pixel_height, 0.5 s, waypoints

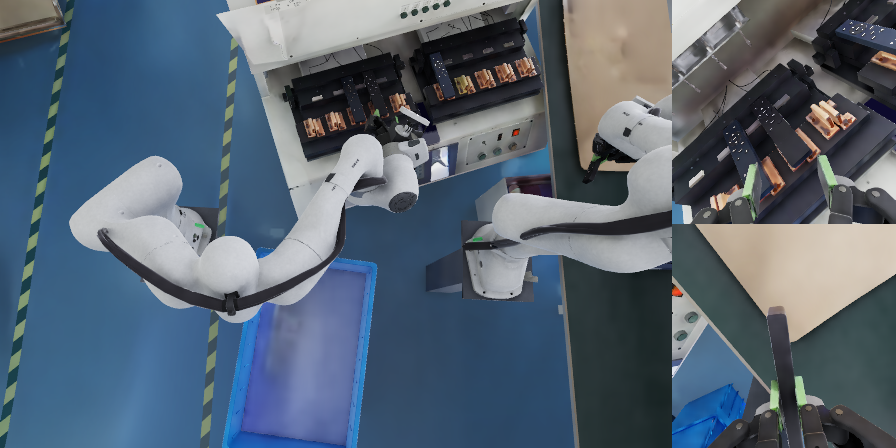R 760 1141 433, -2 100 0, 89 2 -46, 15. L 148 1122 547, -4 50 87, 91 38 -18, 56. Camera 1258, 1 98 20, 100 -1 0

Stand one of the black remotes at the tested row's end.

R635193096498570498485 L367115116480446460499
